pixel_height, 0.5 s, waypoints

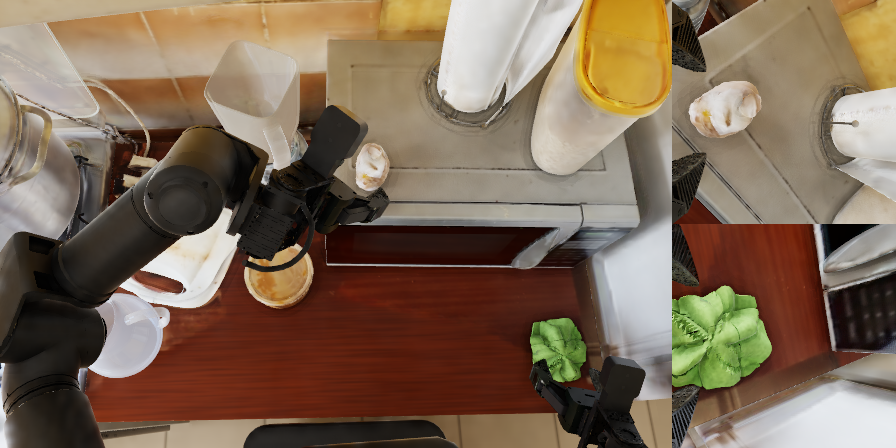R 414 1027 88, 11 79 60, 98 1 -19, 80. L 36 749 333, 42 74 52, 77 0 -63, 68. Camera 1084, 0 94 33, 100 0 0

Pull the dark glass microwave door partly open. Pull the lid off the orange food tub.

R565343086522485502475 L318225291538531513488
